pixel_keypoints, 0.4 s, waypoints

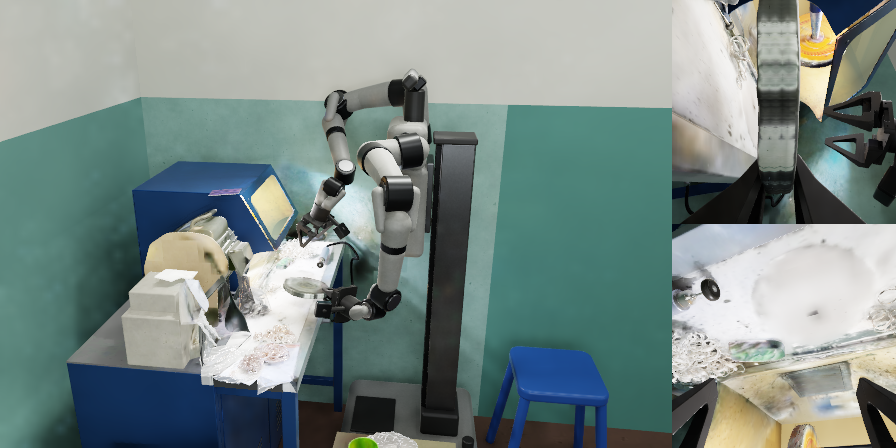R -82 49 1903, -33 80 50, -49 31 -82, 88. L -31 197 1712, -66 -29 69, 17 -96 -24, 17. Camera 834, 0 -94 -34

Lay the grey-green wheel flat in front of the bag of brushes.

R484496507489532509461544518 L523626509492601506492611504
